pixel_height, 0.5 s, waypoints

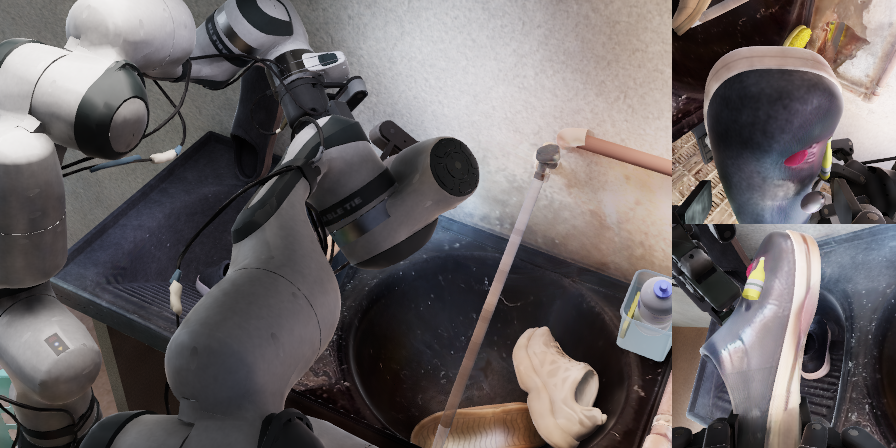R 6 806 949, -36 72 60, 78 58 -23, 42. L -1 800 1029, 33 42 -84, 55 -81 -19, 89. Camera 1085, 0 65 76, 100 0 0

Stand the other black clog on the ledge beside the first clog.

R340217279500500500460 L336193276502498500500
